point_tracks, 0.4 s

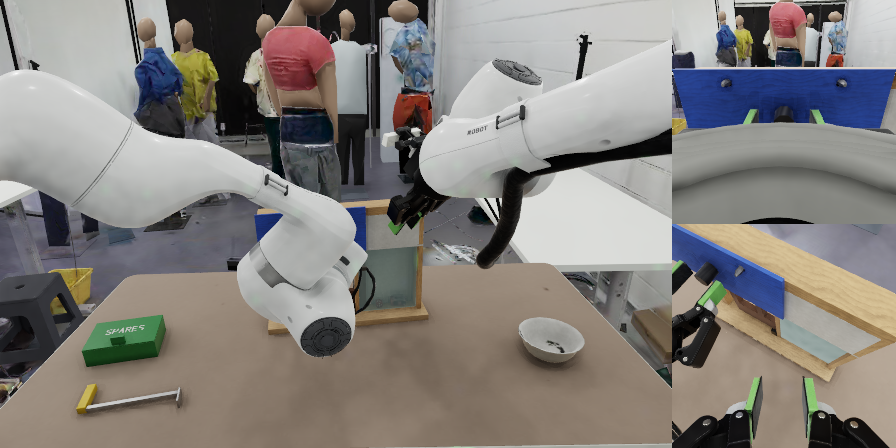R 126 -1 823, -32 57 76, 81 -25 53, 39. L -47 28 890, -10 -36 93, 99 -8 8, 57. Camera 581, -4 -93 -37
0: (434.5, 182.5, 0.732)
1: (391.3, 227.3, 0.808)
2: (414.4, 219.5, 0.839)
10: (316.2, 263.8, 0.778)
11: (331.4, 236.3, 0.893)
12: (293.8, 239.3, 0.887)

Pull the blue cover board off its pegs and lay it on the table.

0: (434.2, 182.3, 0.733)
1: (391.1, 227.3, 0.808)
2: (414.4, 219.4, 0.839)
10: (316.6, 262.4, 0.783)
11: (331.6, 235.3, 0.898)
12: (294.4, 238.3, 0.892)
